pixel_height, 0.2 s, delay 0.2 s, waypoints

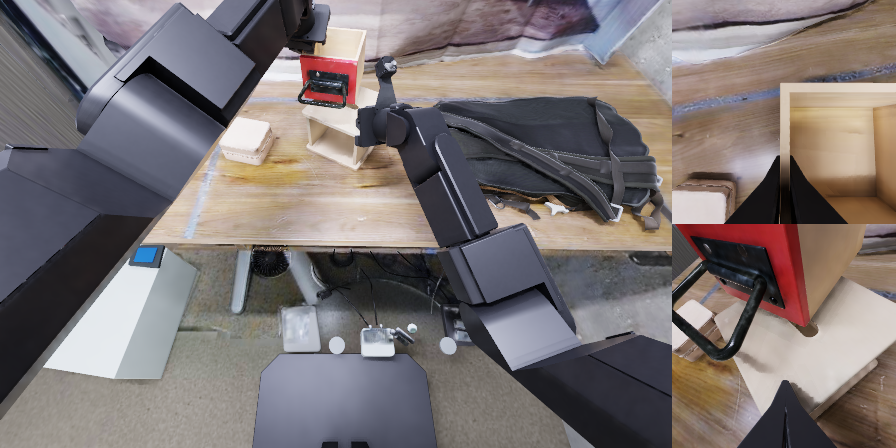R 47 385 463, -46 53 71, 89 22 41, 0. L -56 319 605, 12 86 50, 98 -1 -21, 5. Base. Camera 509, 0 87 50, 100 0 0

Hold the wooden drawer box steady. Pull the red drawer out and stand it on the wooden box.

R360129111497500498500 L313054186499501500495 B500500500
